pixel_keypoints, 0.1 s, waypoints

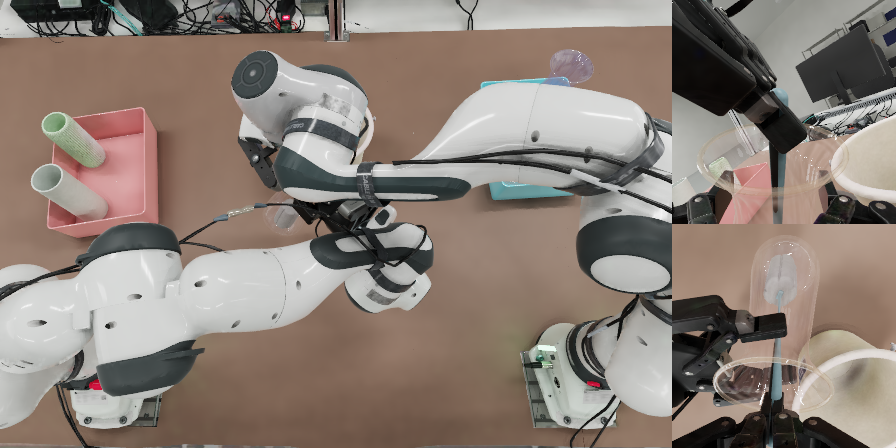R -37 -125 876, 20 19 96, -54 -80 27, 2. L -70 -102 914, -66 -70 26, 67 -41 62, 71. Camera 1057, -2 -35 -94

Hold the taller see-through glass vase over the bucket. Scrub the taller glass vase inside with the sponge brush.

R465375497483412498480404496 L505488500476425486460436514
